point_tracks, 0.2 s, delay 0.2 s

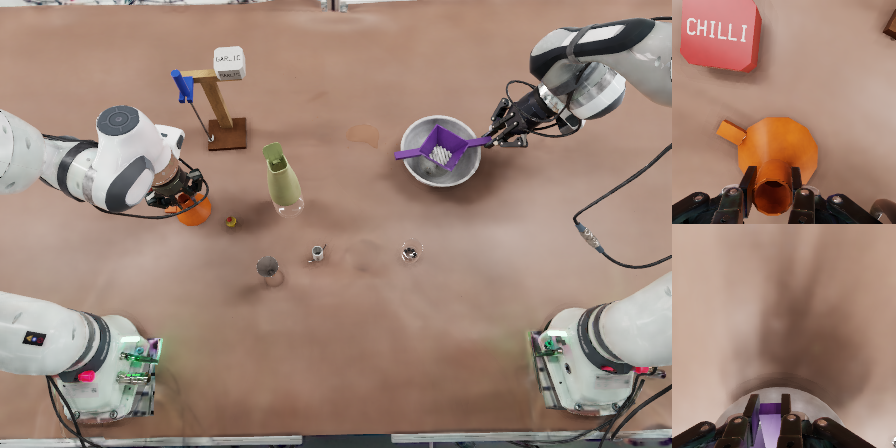R 377 -207 1100, -50 37 78, 18 93 -32, 19. L -362 -55 1078, 0 34 94, 86 -49 17, 29. Camera 1055, -1 -33 -94
0: (529.7, 112.7, 1.006)
1: (486.5, 133.6, 1.107)
2: (491.2, 147.2, 1.094)
10: (168.7, 179.8, 0.965)
11: (195.7, 196.3, 1.082)
12: (177.2, 206.0, 1.074)

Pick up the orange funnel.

0: (529.8, 112.8, 1.007)
1: (487.6, 136.8, 1.103)
2: (490.0, 143.8, 1.097)
10: (160.8, 170.0, 0.921)
11: (184.1, 191.3, 1.036)
12: (176.2, 195.3, 1.032)
